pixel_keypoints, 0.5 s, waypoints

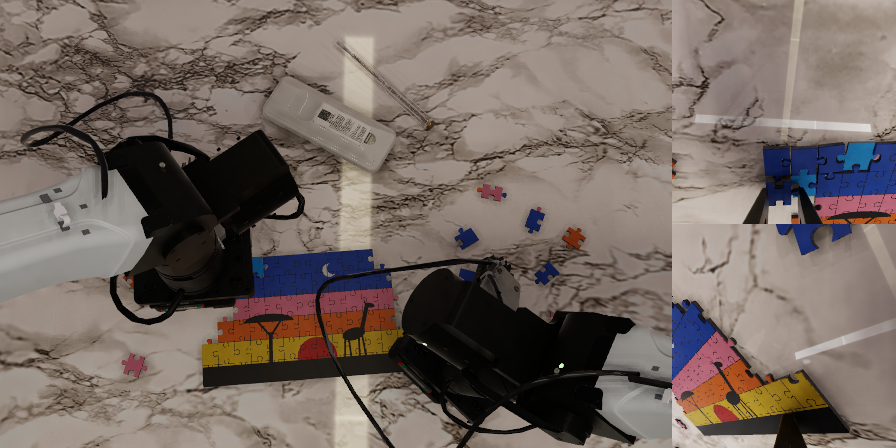R 66 123 849, -45 8 89, 68 67 28, 0. L -122 62 864, 2 32 95, 100 -9 1, 18. Camera 859, 2 -32 -95

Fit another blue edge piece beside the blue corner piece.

R650704506572683508586704507 L351547502390599502355603502
